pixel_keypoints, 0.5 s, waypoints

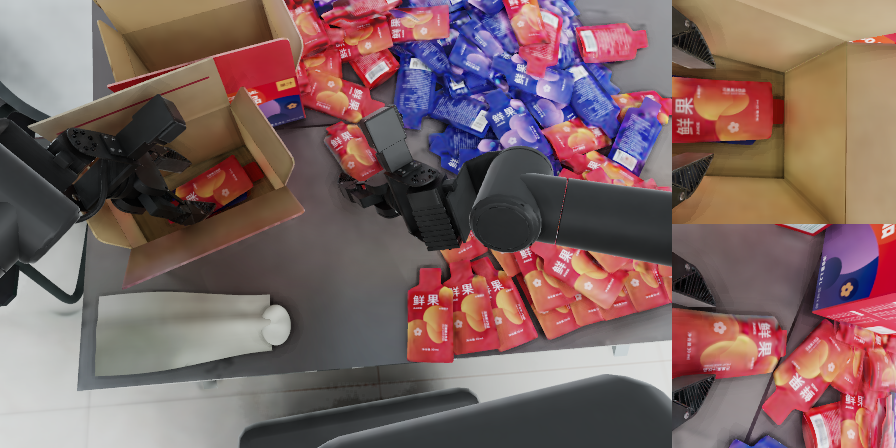R 49 -91 888, -32 -28 90, 86 -49 16, 62. L -210 -55 830, 41 3 91, 53 81 -27, 78. Camera 833, 0 -30 -95

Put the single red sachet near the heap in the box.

R573361320514388346548335346 L276435411362474427318400425
